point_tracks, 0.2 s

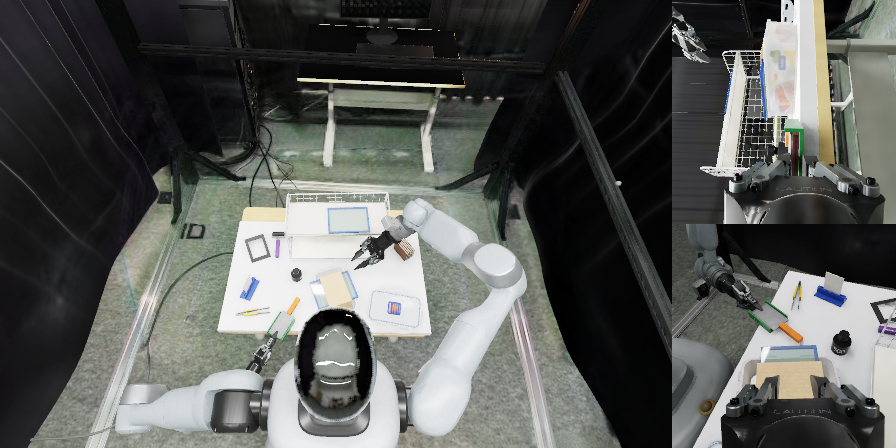R 67 141 1339, -66 58 48, -30 -79 54, 35. L -222 410 1412, 47 -72 50, -1 56 83, 14. Camera 1406, 1 -57 -82
0: (379.4, 245.2, 1.282)
1: (357.6, 270.6, 1.325)
2: (352.5, 257.4, 1.354)
10: (257.8, 363.5, 1.351)
11: (276.9, 335.7, 1.425)
12: (275.9, 332.8, 1.398)

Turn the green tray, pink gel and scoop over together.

0: (379.5, 245.1, 1.283)
1: (357.7, 270.5, 1.325)
2: (352.6, 257.4, 1.354)
10: (258.2, 363.3, 1.352)
11: (277.1, 334.9, 1.420)
12: (276.4, 333.2, 1.404)
